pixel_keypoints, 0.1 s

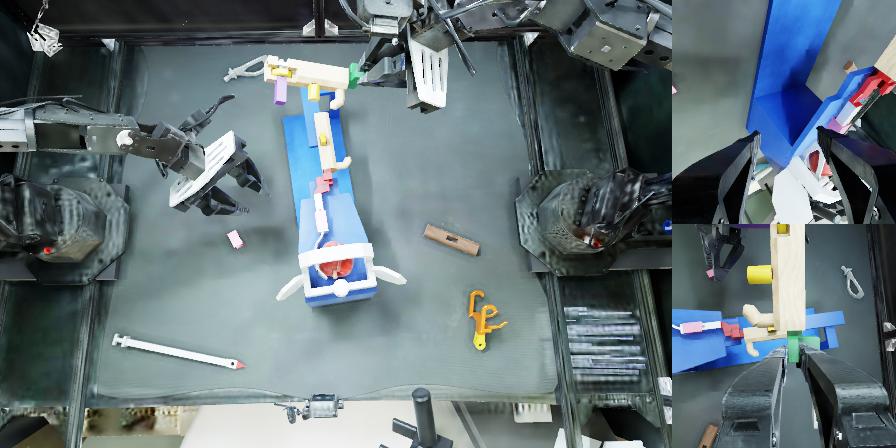R 37 -191 548, -66 11 74, -3 -99 12, 8. L -133 -36 703, 63 34 70, 74 -53 -42, 44. Camera 812, 1 -25 -97

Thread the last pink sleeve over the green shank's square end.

R608217500529290501528267499 L353428563414475582381504550
